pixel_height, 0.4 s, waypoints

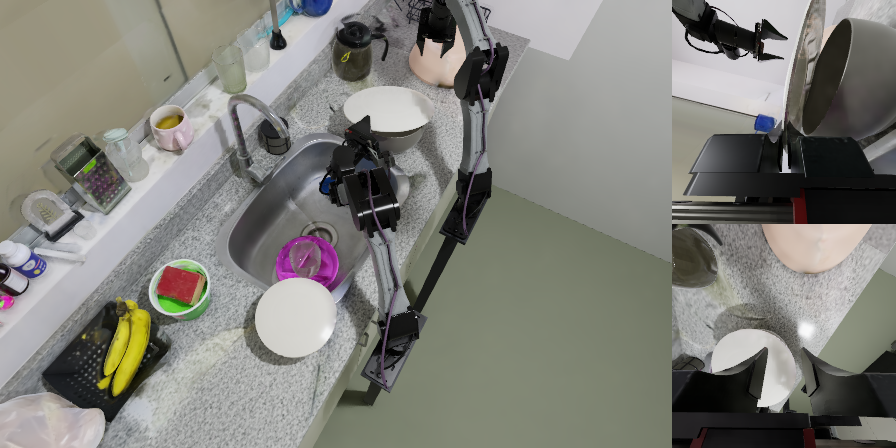R 287 835 1089, 7 93 36, 98 0 -18, 53. L 93 903 875, 64 -18 75, 23 97 4, 4. Camera 1223, 0 86 51, 100 0 0

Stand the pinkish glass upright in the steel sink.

R432053384500500500499 L369112358516497505496
